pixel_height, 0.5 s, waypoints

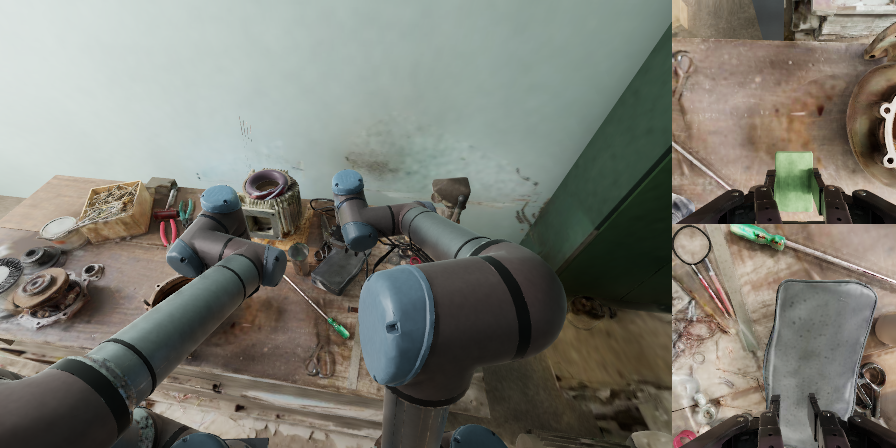R 49 780 614, 8 99 11, -90 2 44, 28. L -250 748 484, -1 100 0, -99 -1 12, 36. Camera 905, 0 73 68, 100 0 0

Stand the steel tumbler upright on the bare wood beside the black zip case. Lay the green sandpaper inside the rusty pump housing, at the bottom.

R395267075508536497501 L222280164503420504464
